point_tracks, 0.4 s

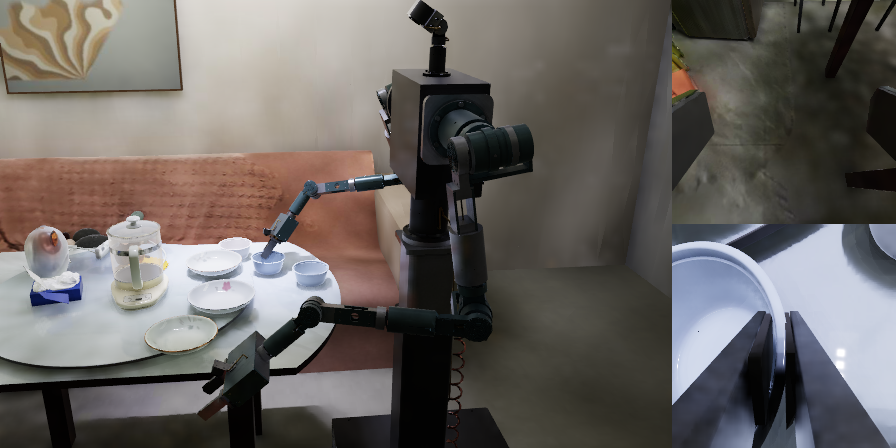R -246 105 2158, -56 83 -9, -27 -8 96, 5. L -266 366 1297, -75 64 16, -9 -34 94, 80. Base. Head -10 55. Camera 852, 0 -94 -34
0: (284.4, 225.7, 2.169)
1: (265.5, 254.7, 2.146)
2: (264.4, 253.8, 2.170)
10: (250.4, 365.0, 1.279)
11: (210.6, 385.9, 1.344)
12: (205.6, 414.7, 1.250)
base: (0.000, 0.000, 0.000)
head: (-0.173, 0.958)

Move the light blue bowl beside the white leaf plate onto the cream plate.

0: (283.8, 220.8, 2.156)
1: (264.8, 249.9, 2.137)
2: (263.9, 249.3, 2.156)
10: (250.4, 365.1, 1.279)
11: (210.6, 385.9, 1.344)
12: (205.6, 414.8, 1.251)
